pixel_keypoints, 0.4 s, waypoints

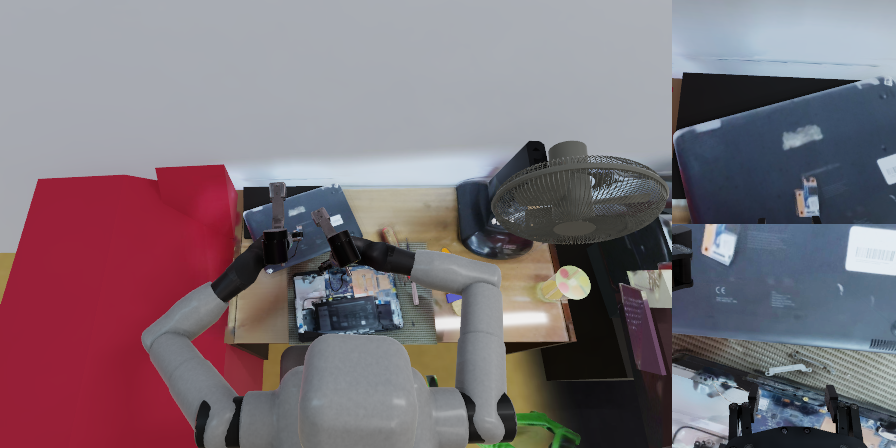R -4 120 1220, -10 22 97, 90 -39 18, 65. L -145 34 1210, -1 -9 100, 100 -9 0, 45. Camera 1223, 2 -38 -92

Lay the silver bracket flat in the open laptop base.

R499541530486560527507546525 L447524500462515500443518500
